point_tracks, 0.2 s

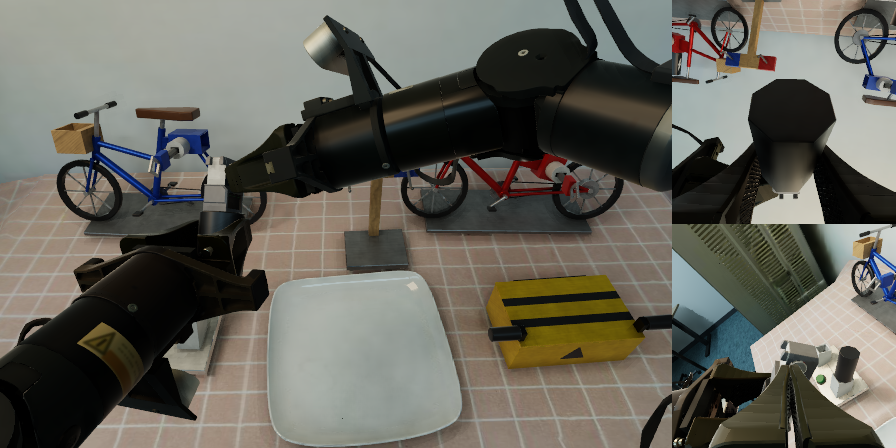R -76 -41 358, -91 19 36, 31 -23 92, 0. L -100 11 363, 28 -43 86, -96 -4 29, 36. Camera 541, -2 -70 -72
0: (382.1, 136.1, 0.315)
1: (237.9, 175.9, 0.349)
2: (250.2, 172.8, 0.367)
10: (114.7, 328.3, 0.260)
11: (189.2, 235.3, 0.371)
12: (247.4, 238.8, 0.355)

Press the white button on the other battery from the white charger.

0: (369.9, 139.1, 0.327)
1: (232.4, 175.9, 0.362)
2: (244.9, 173.1, 0.381)
10: (125.3, 331.6, 0.255)
11: (225.4, 237.3, 0.359)
12: (246.2, 240.0, 0.352)
